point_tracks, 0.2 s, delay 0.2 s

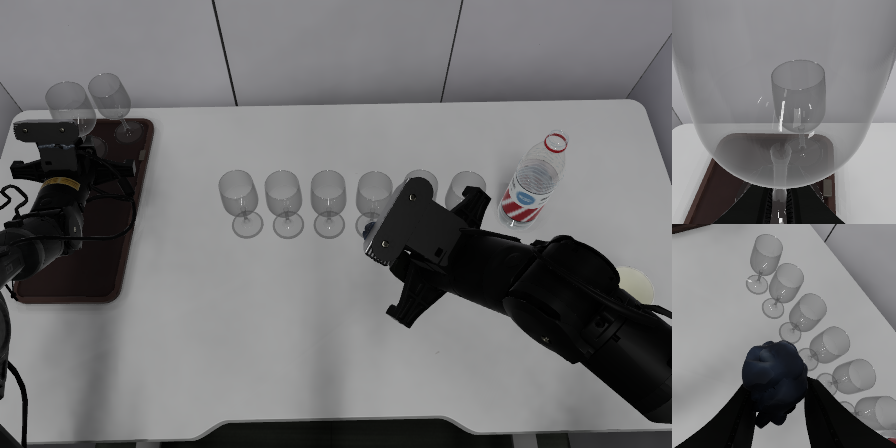R 65 19 600, -42 -14 90, 56 -82 14, 25. L -379 -121 872, -14 -61 78, 99 -2 16, 7. Camera 866, 0 -47 -88
0: (471.5, 265.2, 0.492)
1: (386.5, 260.2, 0.597)
2: (410.1, 224.3, 0.603)
10: (66.7, 188.4, 0.777)
11: (94.2, 144.1, 0.874)
12: (75.5, 144.1, 0.870)

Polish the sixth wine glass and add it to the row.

0: (471.5, 265.2, 0.492)
1: (393.3, 250.0, 0.599)
2: (403.7, 234.2, 0.601)
10: (124.8, 183.3, 0.732)
11: (160.9, 136.9, 0.826)
12: (147.3, 131.3, 0.822)
